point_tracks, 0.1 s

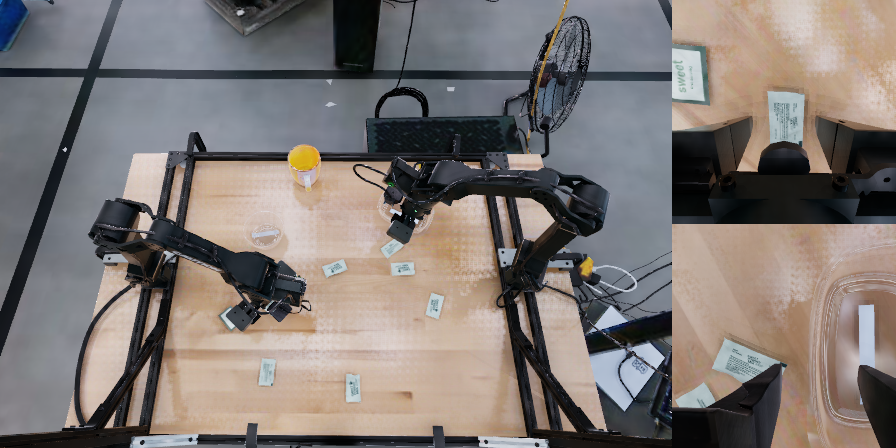R 169 -17 1043, -21 29 93, 47 -81 35, 39. L -174 194 1011, -3 41 91, 66 -67 32, 56. Camera 1020, 0 -41 -91
0: (421.0, 201.6, 0.930)
1: (397.2, 226.7, 1.032)
2: (406.7, 208.3, 1.053)
10: (258.9, 289.2, 0.901)
11: (276.8, 290.8, 1.023)
12: (254.8, 313.3, 0.998)

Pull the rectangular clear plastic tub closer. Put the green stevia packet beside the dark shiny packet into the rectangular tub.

0: (420.0, 202.7, 0.939)
1: (396.9, 226.8, 1.041)
2: (405.6, 210.0, 1.060)
10: (259.3, 289.6, 0.903)
11: (277.0, 291.1, 1.025)
12: (255.2, 313.4, 1.000)
